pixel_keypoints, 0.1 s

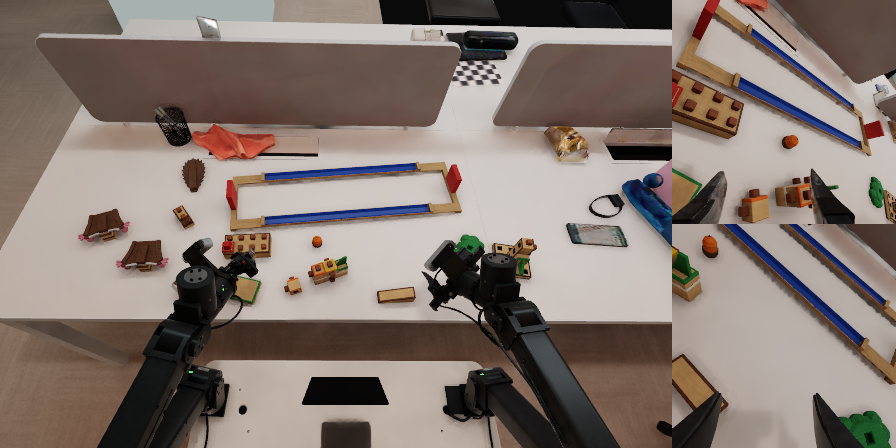R 231 96 842, -45 -29 84, 68 -73 11, 54. L -210 80 808, 23 -49 84, 73 -49 -49, 54. Camera 915, 2 -53 -85

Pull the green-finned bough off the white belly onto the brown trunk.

R632580509582577504595541509 L386593494423535501407561498
